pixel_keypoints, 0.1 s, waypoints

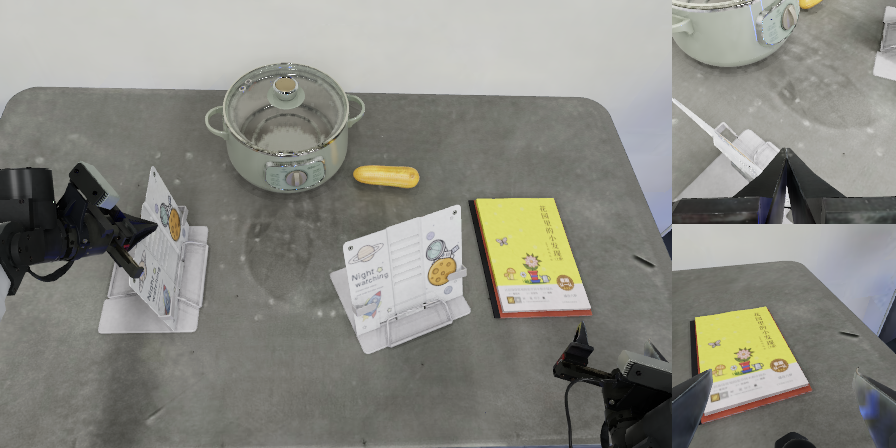R 386 160 705, 25 -59 77, 96 27 -10, 88. L -273 5 747, 50 -9 86, 69 65 -33, 0. Camera 847, 5 -52 -85

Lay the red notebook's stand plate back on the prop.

R794785500739656500814688501 L226529517306526515299514516
